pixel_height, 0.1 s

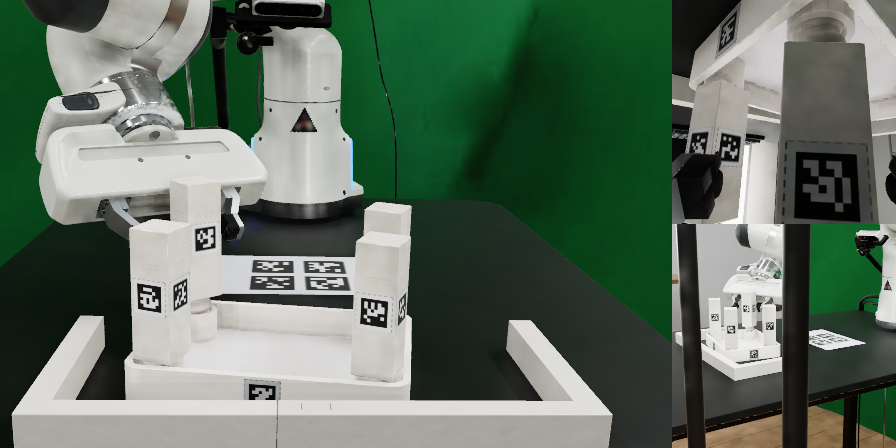R -121 174 657, 50 58 -65, 78 2 62, 69. Camera 276, 1 24 97, 100 -3 0

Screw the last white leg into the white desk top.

R192205124516498510501
